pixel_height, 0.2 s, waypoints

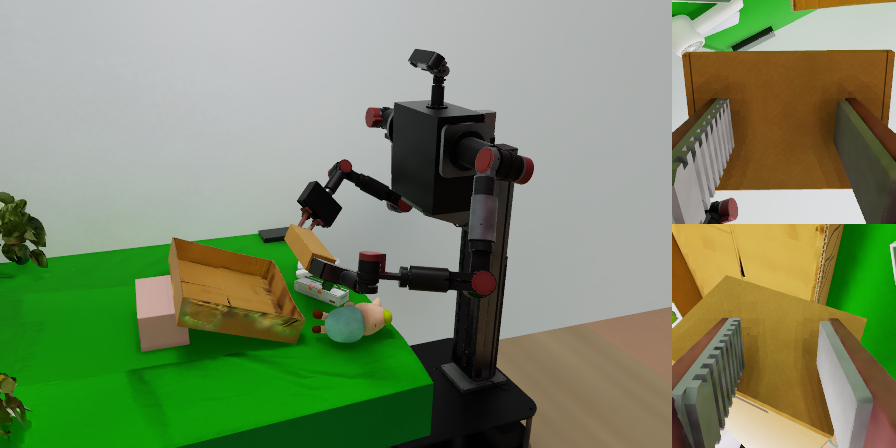R -109 710 1882, -48 56 -68, 62 76 19, 28. L -37 715 1597, -39 21 90, -86 -43 -27, 39. Camera 905, 0 34 94, 100 0 0

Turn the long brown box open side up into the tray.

R304232191488489511501 L323267191499502514499
